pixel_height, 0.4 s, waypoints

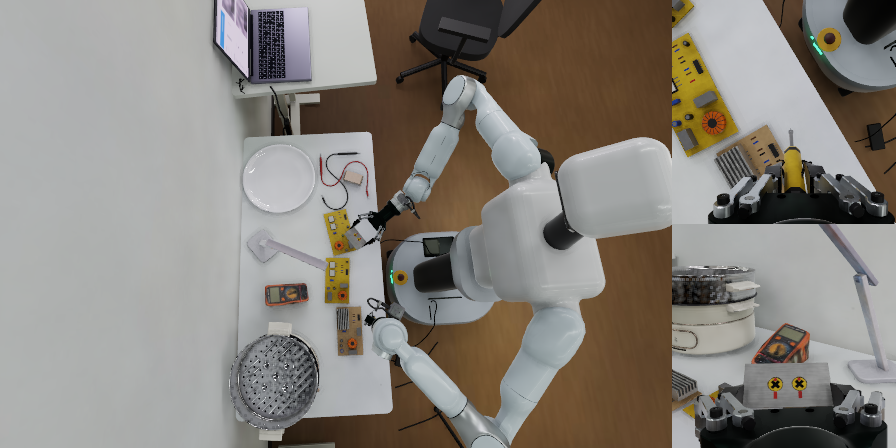R 76 1295 251, -77 28 -58, -61 -2 79, 80. L 134 1282 -50, -4 99 9, 89 8 -46, 17. Camera 1452, 0 97 23, 100 0 0

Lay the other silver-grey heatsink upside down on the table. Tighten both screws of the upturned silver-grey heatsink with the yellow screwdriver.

R359251144493525457486 L374320170477520508485
